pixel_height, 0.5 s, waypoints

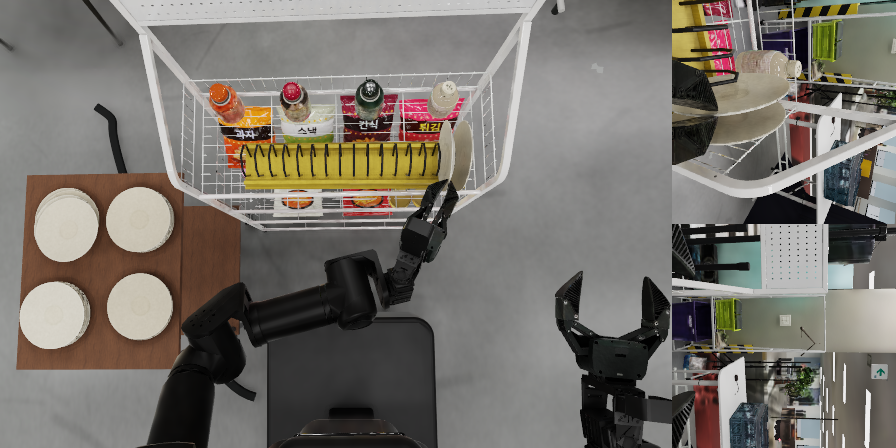R 400 733 10, 9 1 100, 100 0 -9, 94. L 195 964 174, 44 36 82, 90 -17 -41, 3. Camera 1097, -4 99 10, 100 4 0

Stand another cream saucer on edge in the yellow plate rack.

R613264365 L445185124499500500511
